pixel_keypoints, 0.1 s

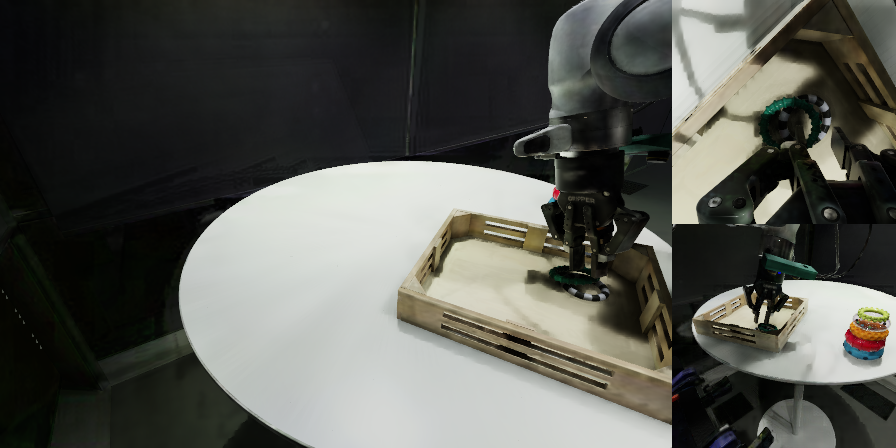R 371 61 476, 17 96 22, 22 18 -96, 30. Camera 350, -5 -87 -48

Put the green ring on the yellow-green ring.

R753455499739567498768582507
